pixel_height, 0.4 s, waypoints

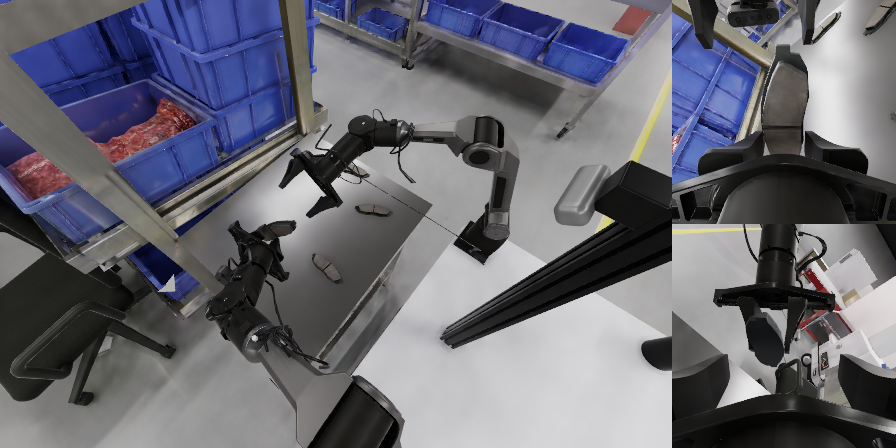R -85 513 375, -68 24 -69, -59 -74 32, 86. L -154 563 308, 6 43 90, 55 74 -39, 38. Camera 766, 0 86 52, 100 0 0

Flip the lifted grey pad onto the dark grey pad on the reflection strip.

R298199254500500500500 L267231218507499496462
